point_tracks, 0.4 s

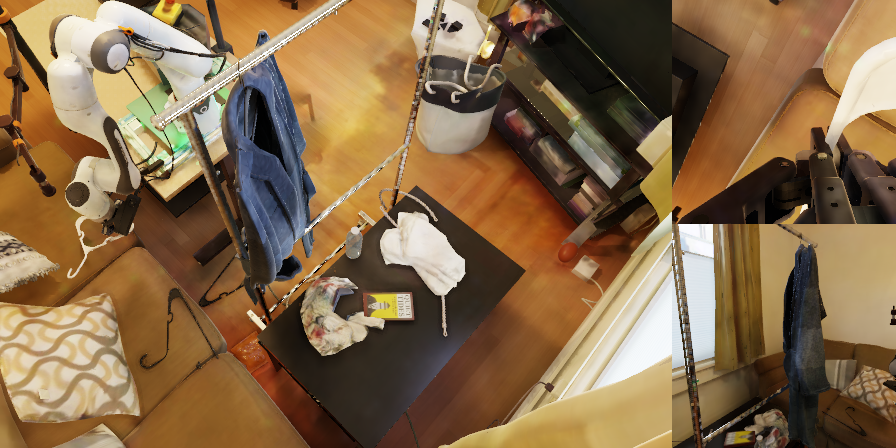R -752 -6 1774, -4 24 97, -30 92 -24, 7. Camera 1827, 0 -46 -89
0: (107.6, 213.5, 1.657)
1: (122.6, 218.7, 1.777)
2: (119.5, 225.9, 1.770)

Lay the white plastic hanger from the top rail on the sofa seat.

0: (105.9, 220.7, 1.711)
1: (117.5, 224.0, 1.831)
2: (114.8, 229.0, 1.826)
